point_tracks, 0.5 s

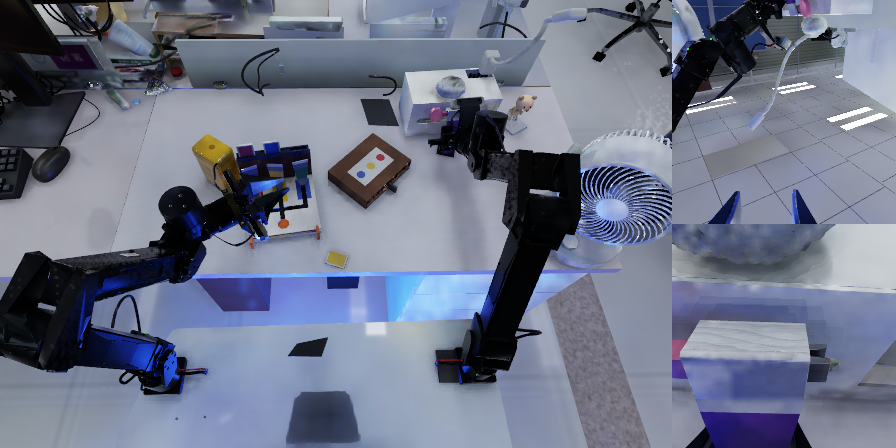R 297 -240 1000, -11 -51 85, 99 -10 7, 32. L -107 -73 755, 85 -45 26, -52 -76 39, 24. Camera 832, 1 -48 -88
0: (471.9, 146.0, 0.898)
1: (442.7, 130.7, 0.998)
2: (462.6, 128.9, 1.002)
10: (222.5, 213.5, 0.725)
11: (275.2, 177.5, 0.764)
12: (285.9, 194.2, 0.747)

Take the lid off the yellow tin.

0: (471.5, 147.6, 0.902)
1: (443.2, 132.5, 1.002)
2: (460.5, 130.7, 1.006)
10: (222.5, 213.5, 0.725)
11: (275.2, 177.4, 0.764)
12: (285.9, 194.2, 0.747)
